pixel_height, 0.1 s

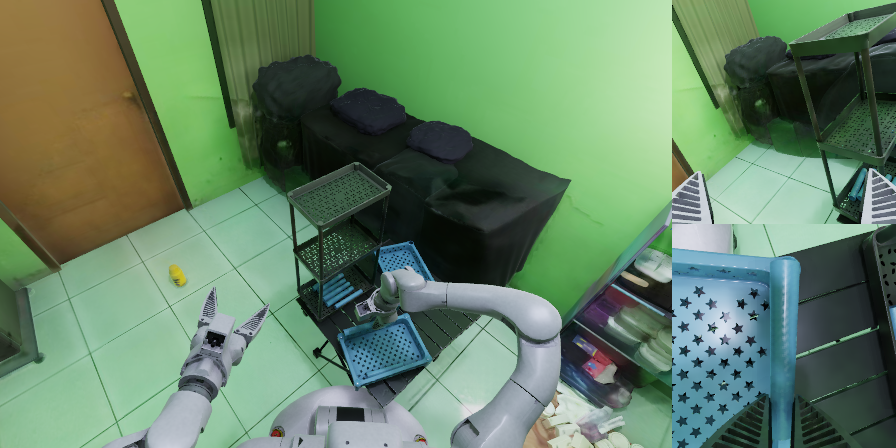R 156 1092 580, -9 98 16, -35 -18 92, 16. L -208 701 428, 6 34 94, 95 27 -16, 119. Camera 1187, 2 72 70, 100 -2 0

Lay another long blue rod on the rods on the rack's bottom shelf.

R372320096508496504485
